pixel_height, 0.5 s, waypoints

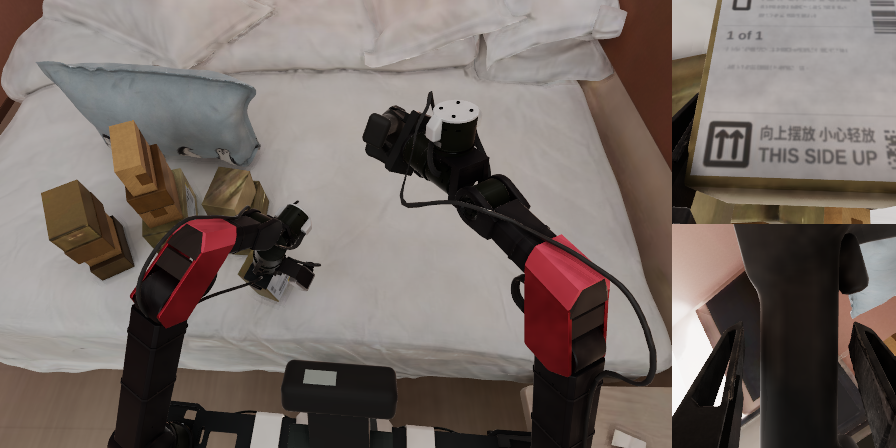R 81 488 499, -45 27 85, -40 79 -47, 44. L -178 799 366, -24 95 20, -41 9 -91, 80. Camera 919, -2 85 52, 100 2 0

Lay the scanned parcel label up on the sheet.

R388126431500500500456 L294248147514464445460
